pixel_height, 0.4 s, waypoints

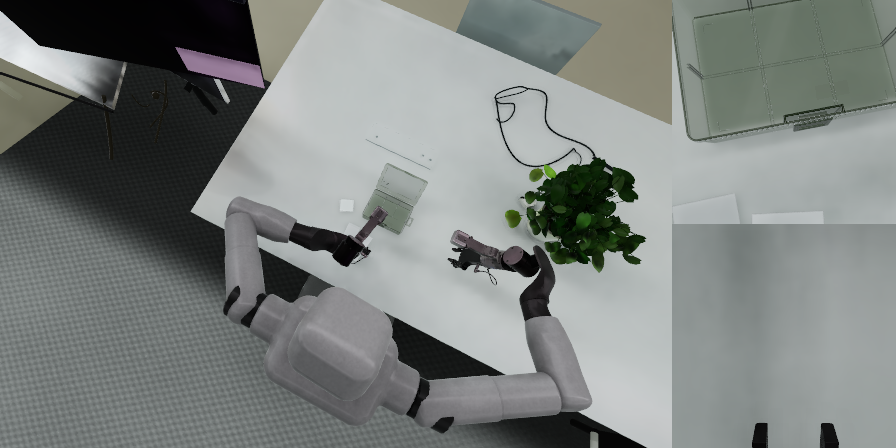R 402 1173 181, -42 88 21, 46 0 89, 32. L 84 1230 227, 21 94 26, 79 -1 -61, 46. Camera 1271, 0 97 24, 100 0 0

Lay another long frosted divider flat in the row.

R455255098500500500501 L384252033502481500495
